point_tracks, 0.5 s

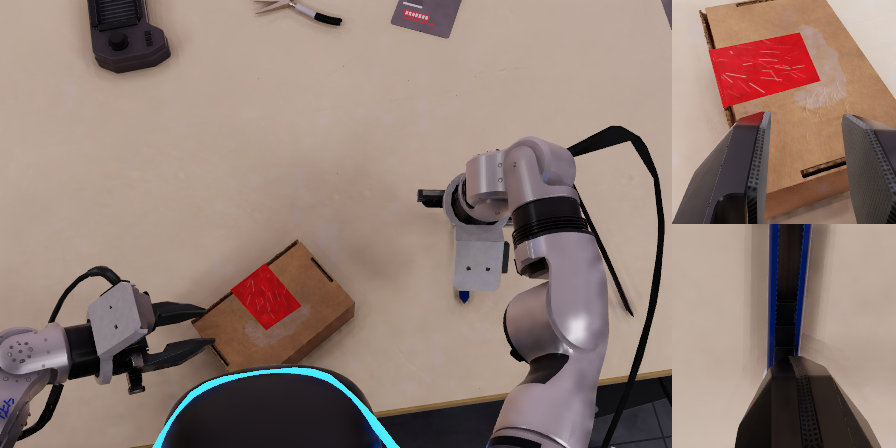R 150 1 835, -1 24 97, -100 -2 0, 0. L -139 106 711, 86 -11 50, 34 86 -39, 29. Camera 791, -1 -40 -92
0: (482.6, 196.5, 0.719)
1: (469.7, 225.0, 0.835)
2: (453.0, 224.7, 0.835)
10: (76.4, 351.7, 0.651)
11: (206.1, 350.3, 0.702)
12: (193.3, 306.1, 0.721)

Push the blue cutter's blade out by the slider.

0: (483.5, 223.8, 0.720)
1: (471.6, 249.0, 0.836)
2: (454.8, 248.5, 0.836)
10: (76.3, 351.5, 0.650)
11: (206.0, 350.5, 0.701)
12: (193.2, 305.7, 0.721)
